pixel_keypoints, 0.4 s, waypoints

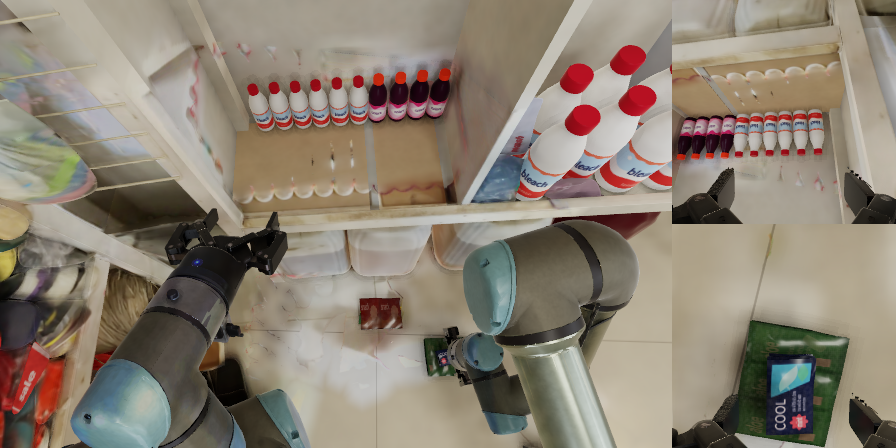R 324 370 1073, 7 36 93, 21 91 -37, 88. L -133 -13 567, 14 -58 80, -99 -8 11, 88. Camera 1241, -7 -36 -93

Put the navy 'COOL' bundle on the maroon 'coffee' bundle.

R621695539607673532617721539
